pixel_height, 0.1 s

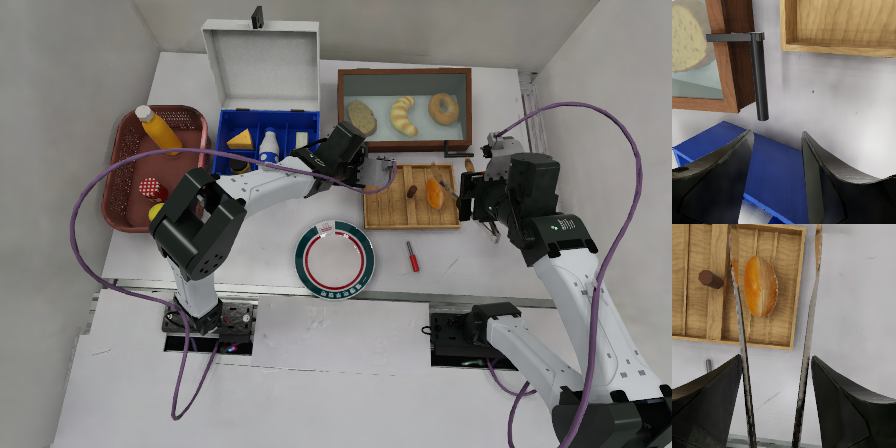R 307 669 278, -6 73 68, 99 -2 12, 57. L 29 766 412, 41 77 48, -2 53 -85, 37. Camera 839, 1 95 31, 100 -2 0

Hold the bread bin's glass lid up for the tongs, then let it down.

R473193184505500503497 L345158082506495495499
